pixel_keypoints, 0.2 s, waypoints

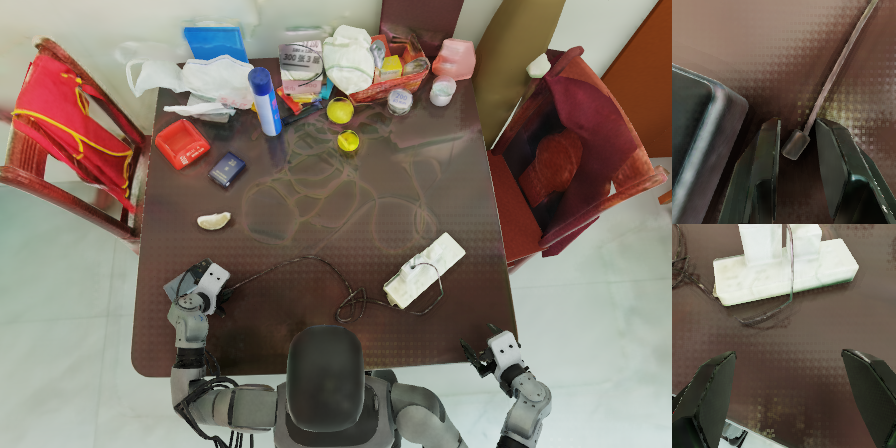R 305 240 982, -38 -50 78, 89 -42 17, 64. L -271 163 1135, 33 -15 93, 83 52 -21, 20. Camera 1132, 0 -34 -94

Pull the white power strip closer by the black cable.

R678728499622679498658651499 L361619497397603497383588498
